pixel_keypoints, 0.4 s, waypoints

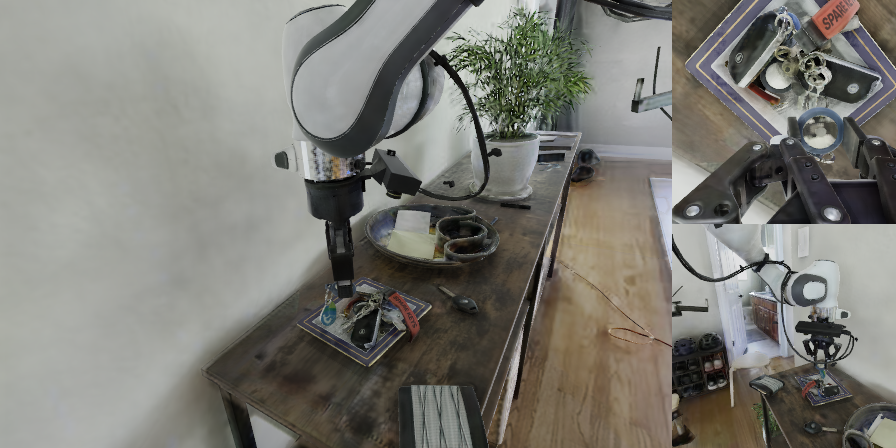R 13 86 542, 10 91 41, 4 40 -91, 36. Camera 395, -8 -91 -41

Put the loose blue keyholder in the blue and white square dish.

R497504542502604509503616571
